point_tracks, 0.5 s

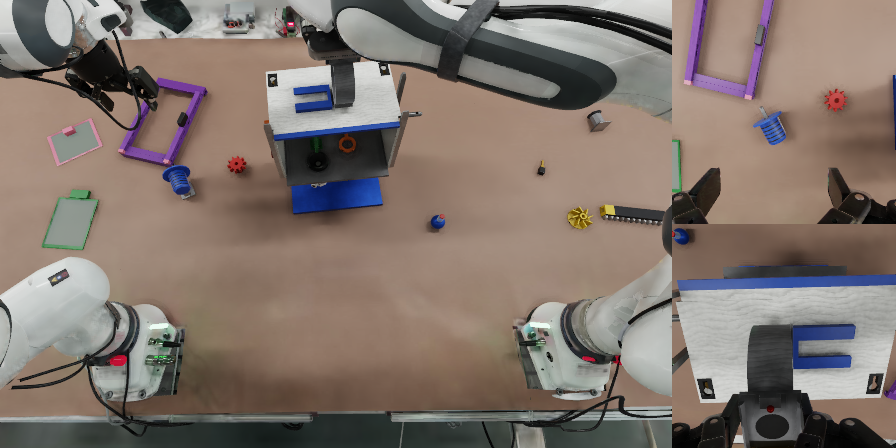R 10 -302 617, -3 10 99, -99 12 -4, 49. L -427 -244 735, 1 34 94, 100 -1 0, 86. Camera 935, -1 -35 -94
0: (345.4, 5.5, 0.498)
1: (360.8, 52.5, 0.619)
2: (322.6, 56.5, 0.616)
10: (97.5, 65.0, 0.623)
11: (159.5, 108.4, 0.735)
12: (109.7, 109.2, 0.736)

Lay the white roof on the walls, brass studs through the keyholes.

0: (346.6, 6.3, 0.498)
1: (350.7, 54.4, 0.618)
2: (335.0, 55.8, 0.617)
10: (97.5, 64.9, 0.623)
11: (159.4, 108.3, 0.735)
12: (109.6, 109.1, 0.736)
